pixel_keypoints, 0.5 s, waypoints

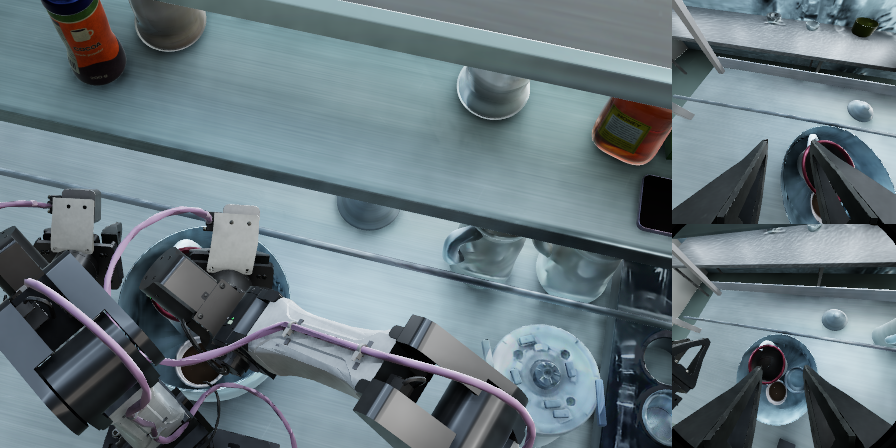R -136 42 1052, -11 -39 91, 99 7 15, 42. L -317 8 1118, 9 -51 85, 100 5 -7, 43. Camera 881, 0 -40 -92

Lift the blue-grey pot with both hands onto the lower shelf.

R418685617423627616461649603 L246613571302574573267566575
